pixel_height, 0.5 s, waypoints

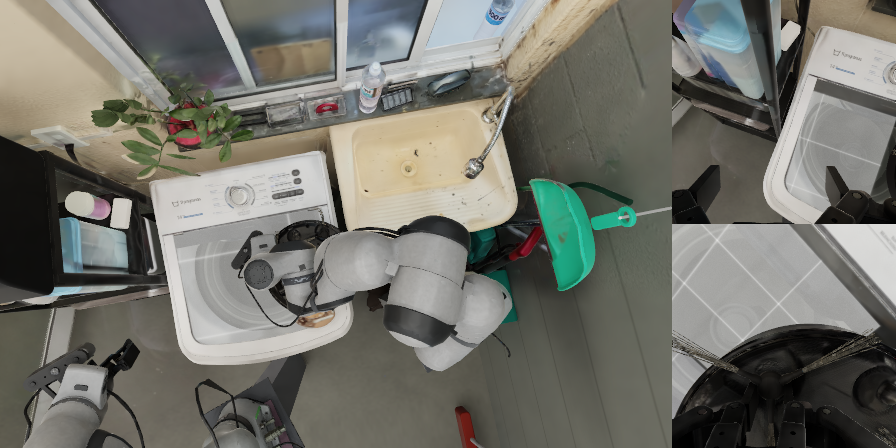R -185 1252 55, -3 99 13, 56 -9 82, 25. L -502 928 -162, -21 90 38, 87 0 49, 88. Camera 1311, 0 99 14, 100 0 0

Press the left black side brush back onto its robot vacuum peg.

R277261065500500500535
